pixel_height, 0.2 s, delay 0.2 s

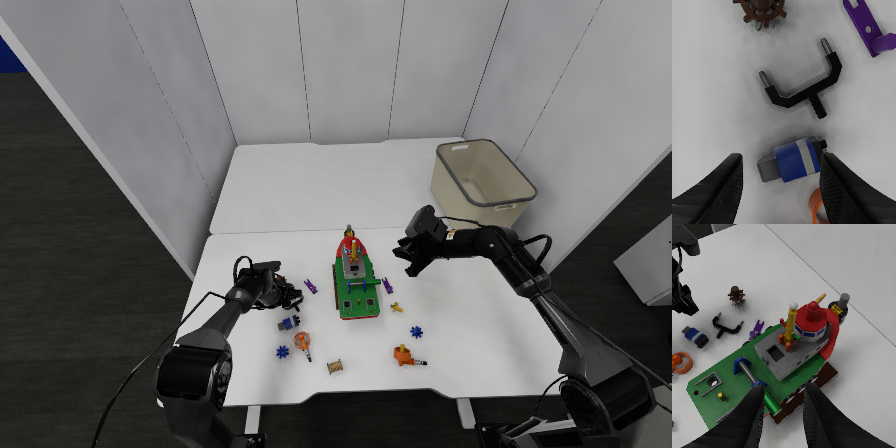R 139 586 419, -63 66 41, 55 1 83, 24. L -190 821 395, 5 98 21, 100 -6 7, 45. Camera 929, -2 76 65, 100 3 0

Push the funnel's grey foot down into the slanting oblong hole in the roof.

R401248343500500500501 L278318078477429469501
